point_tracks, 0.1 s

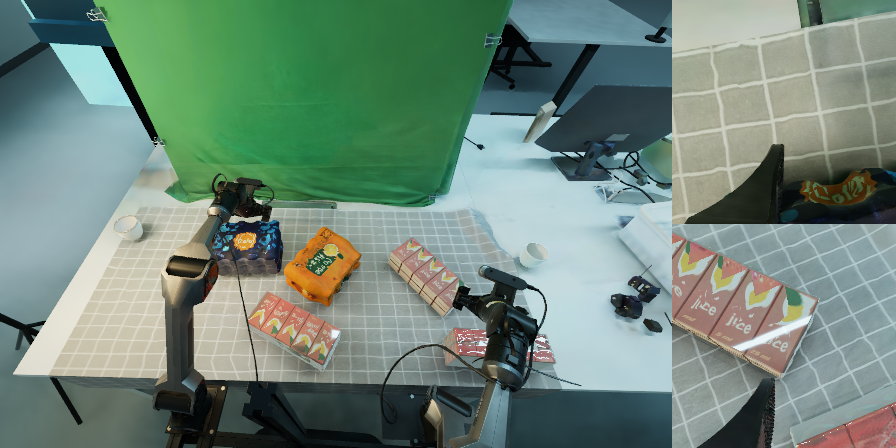R 360 195 732, 25 9 96, 91 33 -26, 97. L -280 -30 1024, 1 26 97, 98 18 -6, 89. Camera 890, 3 -62 -78
0: (496.8, 313.6, 0.616)
1: (459.3, 294.4, 0.748)
2: (508.9, 313.7, 0.717)
10: (243.1, 203.8, 0.908)
11: (269.4, 218.0, 1.021)
12: (238.4, 212.3, 1.027)

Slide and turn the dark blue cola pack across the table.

0: (496.8, 313.6, 0.617)
1: (459.2, 294.4, 0.748)
2: (508.9, 313.7, 0.717)
10: (247.5, 216.9, 0.903)
11: (271.8, 238.1, 1.003)
12: (243.3, 226.6, 1.022)
